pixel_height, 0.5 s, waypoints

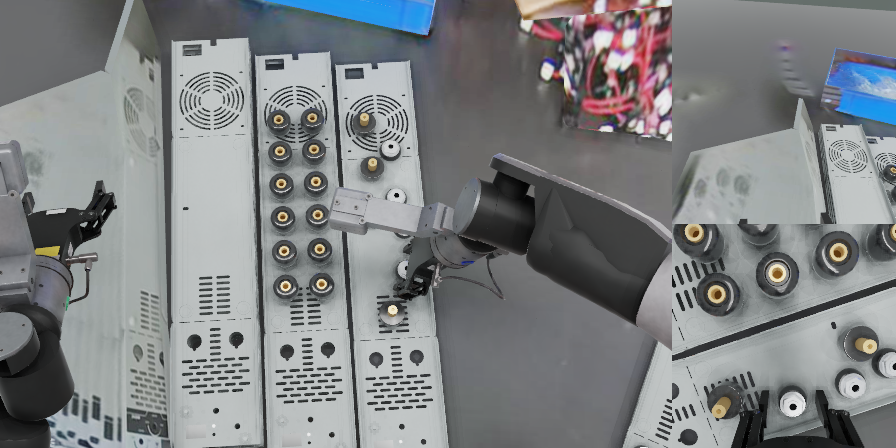R 90 1072 319, -26 96 7, 28 0 96, 44. L -294 892 344, -10 59 80, 99 -1 13, 70. Camera 1097, 0 94 33, 100 0 0

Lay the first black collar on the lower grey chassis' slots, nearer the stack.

R407269024500500500478 L064198205
